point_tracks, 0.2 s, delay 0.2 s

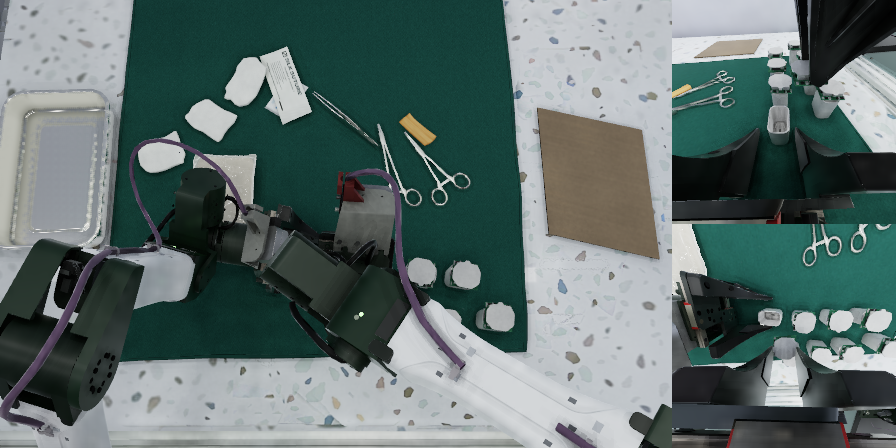R 19 79 746, 3 -24 97, 100 9 -1, 34. L -19 55 834, 99 16 5, -15 96 -24, 53. Camera 843, -2 -24 -97
0: (350.4, 324.9, 0.629)
1: (329.7, 284.4, 0.746)
2: (371.6, 288.0, 0.746)
10: (239.0, 248.8, 0.828)
11: (318.8, 287.9, 0.825)
12: (326.7, 237.5, 0.842)

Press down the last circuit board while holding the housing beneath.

0: (327.9, 322.1, 0.642)
1: (320.3, 280.7, 0.758)
2: (352.9, 284.9, 0.756)
10: (235.8, 248.8, 0.826)
11: (315.2, 289.2, 0.818)
12: (324.2, 238.2, 0.836)
